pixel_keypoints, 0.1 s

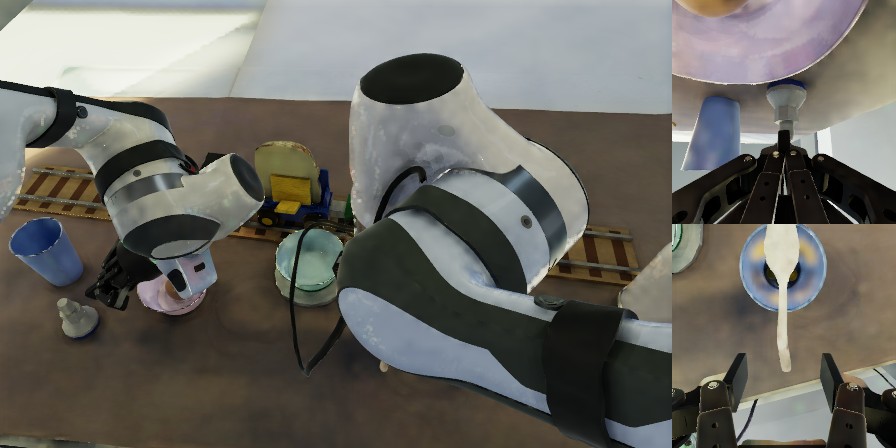R 70 113 580, 5 63 78, 93 26 -27, 55. L -372 105 727, -77 48 42, 13 76 -63, 1. Camera 705, -3 -63 -77

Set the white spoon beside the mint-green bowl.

R560569531531636523579660529 L307549499257627482264577516
